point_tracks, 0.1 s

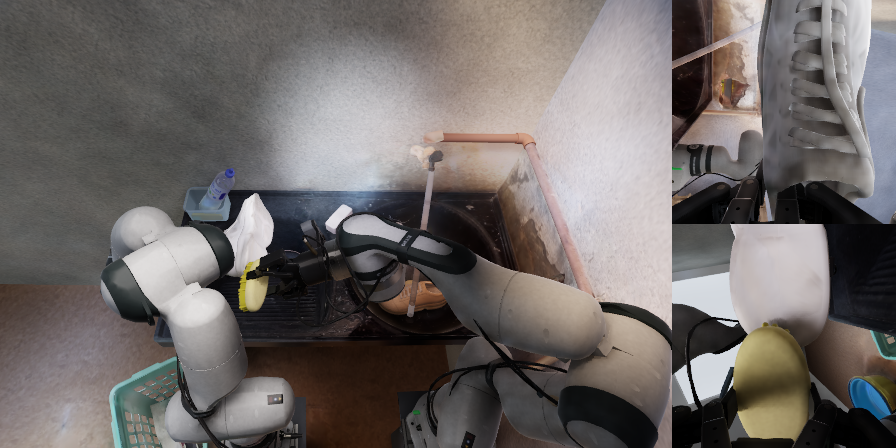R -178 137 886, -94 31 16, 34 67 66, 65. L -231 92 1003, 96 -2 -28, -23 -63 -74, 13. Camera 1102, -1 -55 -84
0: (306.0, 269.4, 0.866)
1: (247.6, 273.7, 0.858)
2: (265.3, 295.2, 0.914)
10: (204.6, 259.8, 1.037)
11: (242.6, 256.5, 0.990)
12: (247.8, 264.0, 1.015)

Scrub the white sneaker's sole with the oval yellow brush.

0: (308.2, 275.4, 0.864)
1: (254.0, 285.2, 0.869)
2: (263.4, 296.1, 0.899)
10: (204.6, 259.8, 1.037)
11: (243.7, 258.1, 0.995)
12: (246.8, 262.5, 1.010)
